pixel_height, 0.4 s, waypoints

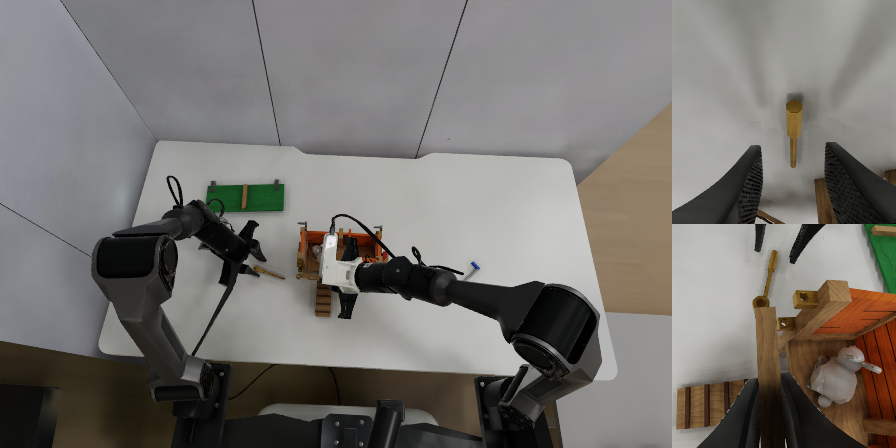R -16 843 258, -63 74 23, 9 -23 97, 11. L -186 932 313, 44 88 -16, 33 1 95, 35. Camera 968, 1 91 42, 100 -1 0

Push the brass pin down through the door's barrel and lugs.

R326277126500500500489 L260269017501502499501
